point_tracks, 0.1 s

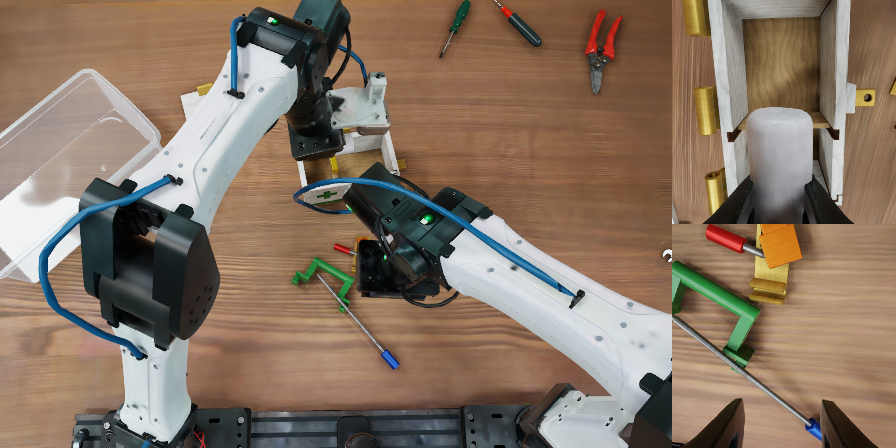R 63 83 704, -18 34 92, 98 9 16, 37. L -13 -113 726, 20 26 94, 16 94 -29, 20. Camera 786, 0 -31 -95
0: (408.0, 260.1, 0.594)
1: (361.2, 282.3, 0.700)
2: (400.8, 285.0, 0.709)
10: (304.9, 104.6, 0.613)
11: (329.0, 157.7, 0.720)
12: (324.8, 132.6, 0.732)

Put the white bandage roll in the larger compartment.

0: (410.5, 276.2, 0.582)
1: (361.8, 293.9, 0.689)
2: (401.5, 290.6, 0.701)
10: (328.8, 99.0, 0.621)
11: (348.4, 150.4, 0.729)
12: (343.8, 128.8, 0.739)
